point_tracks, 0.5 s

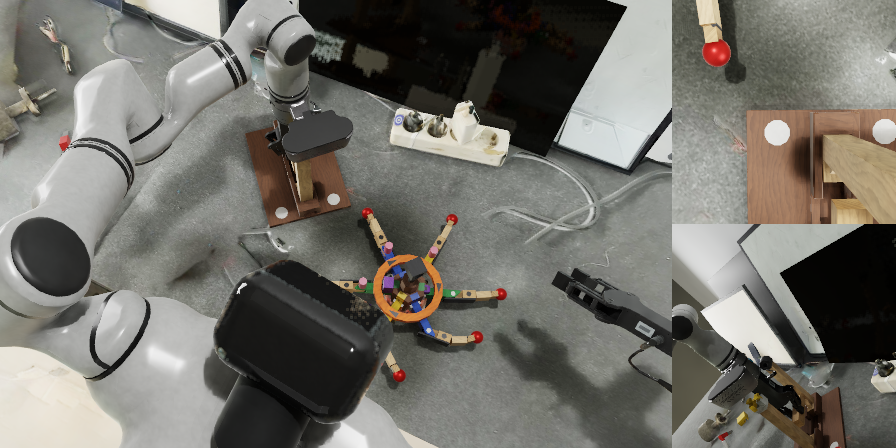R 290 70 755, -65 -46 60, 68 -1 73, 43. L -69 -125 1055, -1 32 95, -96 25 -10, 22. Camera 1013, 0 -38 -93
0: (670.3, 338.0, 0.683)
1: (563.6, 283.6, 0.732)
2: (584.2, 279.4, 0.778)
10: (291.5, 116.3, 0.941)
11: (283.6, 153.4, 1.053)
12: (307.3, 147.5, 1.057)

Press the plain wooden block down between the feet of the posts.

0: (670.6, 337.9, 0.682)
1: (563.8, 283.5, 0.731)
2: (584.5, 279.3, 0.777)
10: (292.1, 122.3, 0.958)
11: (290.2, 156.7, 1.070)
12: (301.5, 153.9, 1.072)
